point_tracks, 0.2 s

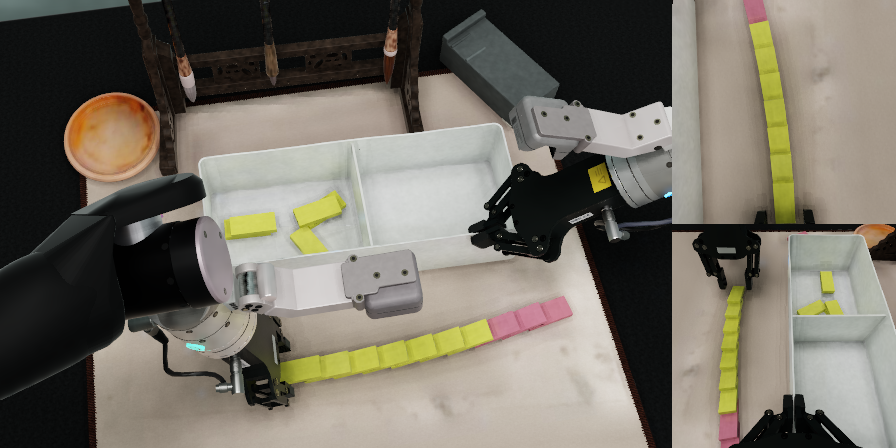R 132 11 814, -76 37 53, -13 -89 44, 2. L -50 131 801, 26 40 88, 12 89 -44, 36. Camera 804, 0 -44 -90
0: (599.3, 184.3, 0.750)
1: (482.1, 247.0, 0.809)
2: (477.2, 225.4, 0.819)
10: (233.1, 329.4, 0.696)
11: (283.4, 398.4, 0.789)
12: (278.0, 338.8, 0.813)

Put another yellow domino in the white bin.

0: (599.4, 183.9, 0.750)
1: (482.0, 245.8, 0.810)
2: (477.6, 226.3, 0.818)
10: (236.8, 333.0, 0.702)
11: (286.1, 401.2, 0.796)
12: (280.7, 342.3, 0.820)
